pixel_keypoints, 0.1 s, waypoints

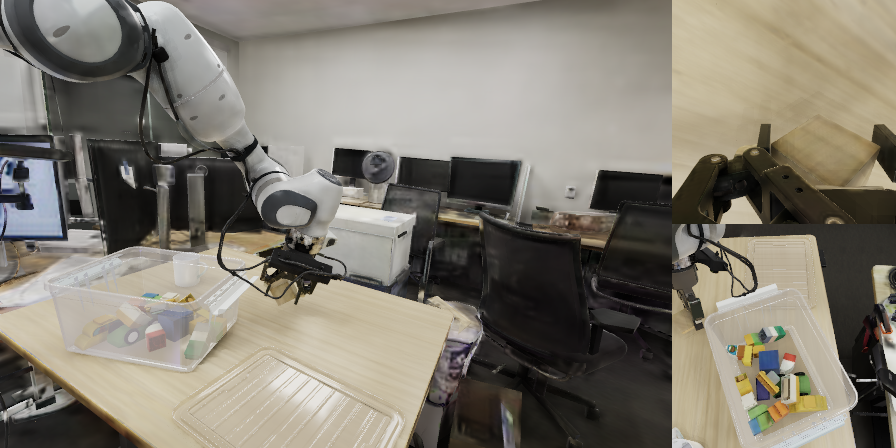R -138 185 823, -35 84 42, -94 -31 -17, 72. Camera 433, 7 -97 -24

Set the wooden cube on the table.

R459567518454624517436615525
